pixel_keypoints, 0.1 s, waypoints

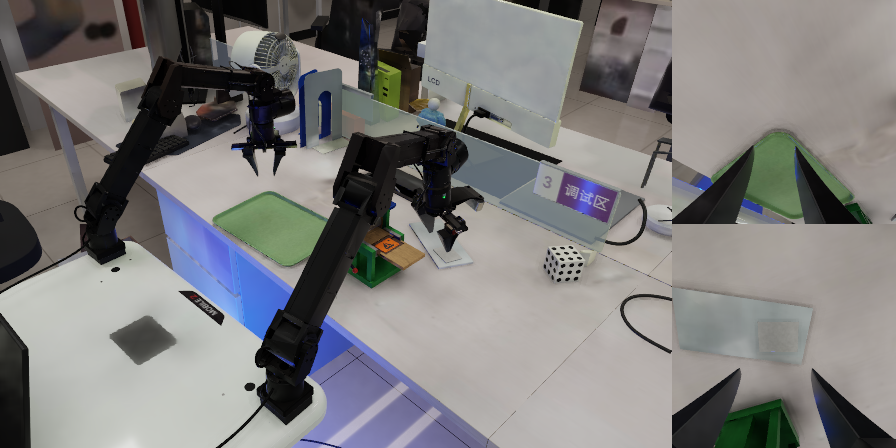R 227 28 1204, 15 78 61, 38 52 -76, 72. L -187 -141 1459, 0 84 55, 99 -5 9, 40. Camera 754, 0 -83 -55

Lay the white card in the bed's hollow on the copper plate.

R600454499590502502614538498 L428360500443421500418423500
